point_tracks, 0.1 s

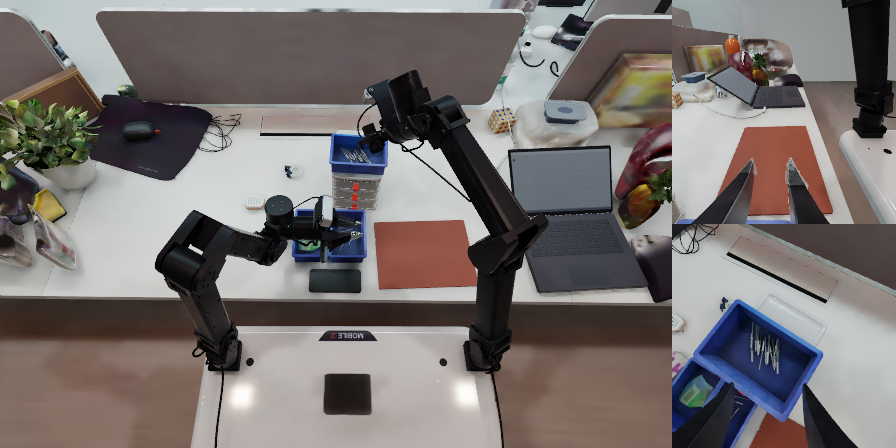R 101 -210 858, -31 -12 94, 88 -41 24, 52. L 48 14 869, 100 1 1, -1 86 -50, 21. Camera 937, 0 -49 -87
0: (403.7, 127.8, 0.745)
1: (365.7, 139.9, 0.849)
2: (391.7, 129.1, 0.867)
10: (305.8, 229.1, 0.868)
11: (356.5, 237.4, 0.859)
12: (356.1, 222.3, 0.880)

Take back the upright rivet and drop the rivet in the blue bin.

done
